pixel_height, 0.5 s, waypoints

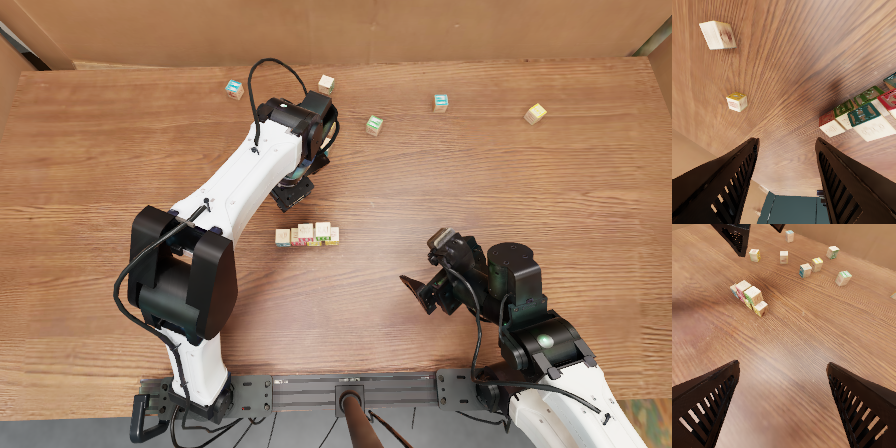R 160 667 157, -52 64 56, 73 0 68, 94. L -116 675 302, -33 94 10, 63 29 -72, 56. Camera 790, 0 95 32, 100 0 0

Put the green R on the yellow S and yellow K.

R425262123500500500501 L249172109537434475501
